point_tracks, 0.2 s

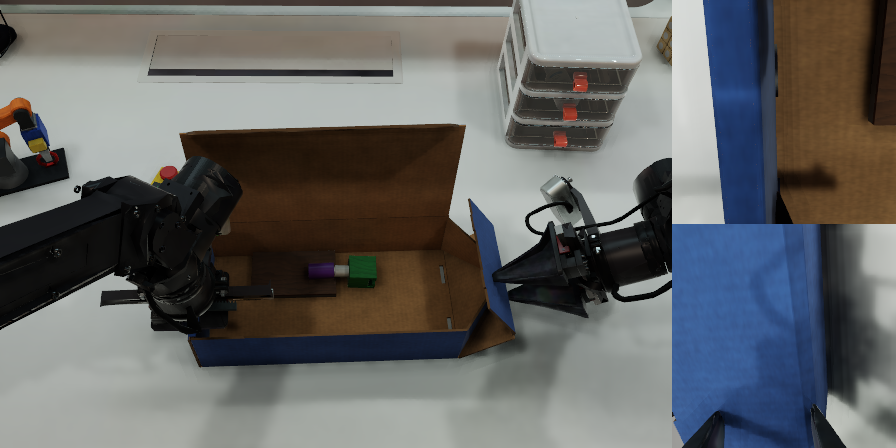R 187 65 715, -87 30 39, 50 49 72, 43. L -148 106 744, -1 42 91, 100 -3 2, 8. Camera 698, 0 -58 -82
0: (629.3, 252.8, 0.668)
1: (502.5, 272.3, 0.693)
2: (520.9, 297.5, 0.738)
10: (179.5, 282.9, 0.635)
11: (214.5, 319.5, 0.744)
12: (189.0, 320.3, 0.744)

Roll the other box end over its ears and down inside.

0: (603.1, 250.9, 0.661)
1: (475.9, 270.7, 0.687)
2: (497.2, 296.0, 0.733)
10: (180.5, 283.6, 0.635)
11: (211.9, 320.3, 0.744)
12: (193.8, 320.9, 0.743)
